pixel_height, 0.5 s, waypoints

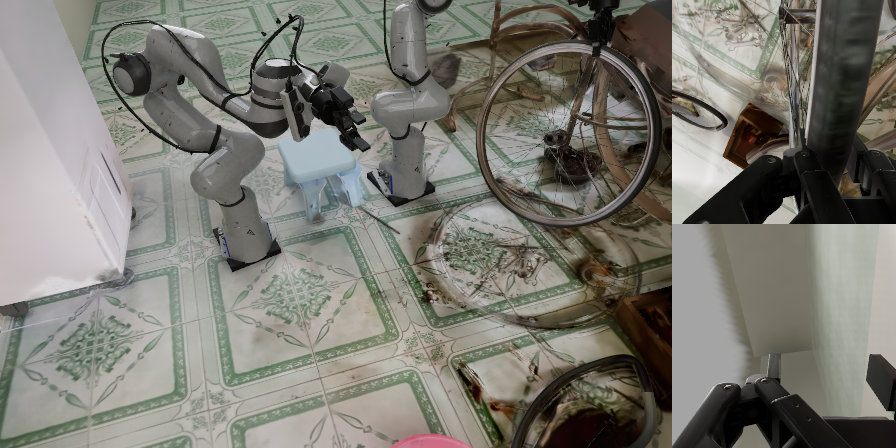R 24 570 887, 49 1 -87, 12 99 8, 68. L 719 644 1370, -4 88 -47, 73 35 59, 27. Camera 1160, -4 68 73, 100 6 0

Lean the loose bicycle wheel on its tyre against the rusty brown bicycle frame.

R363135589500500500501 L597052517500500502473
